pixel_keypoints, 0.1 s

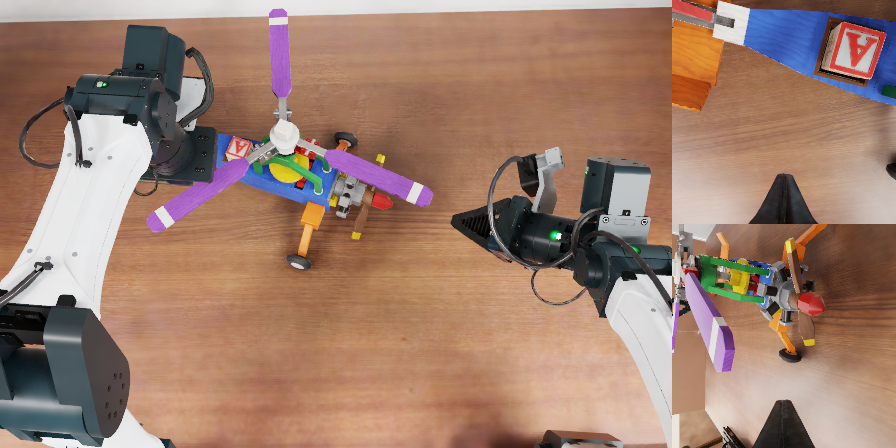R 158 -3 782, -77 -19 61, 55 29 79, 0. L -191 -71 816, 2 14 99, 100 7 -3, 0. Camera 904, -1 -36 -93

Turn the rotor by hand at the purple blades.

R720526500623492500629499500 L336417461372446468357442468
